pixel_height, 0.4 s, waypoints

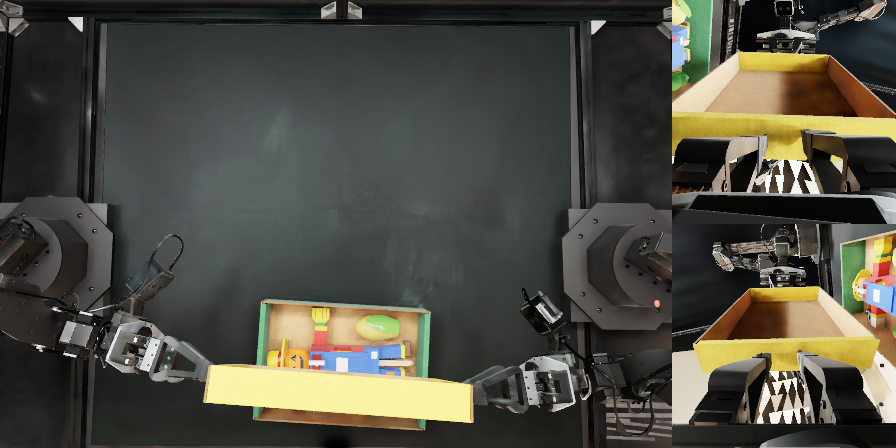R 159 638 -166, -100 -2 -5, -1 98 -22, 25. L -153 638 -144, 98 -3 -22, 2 -97 23, 24. Camera 847, 0 100 7, 100 0 0

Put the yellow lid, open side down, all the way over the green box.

R460397210500503500499 L218380209500497500499
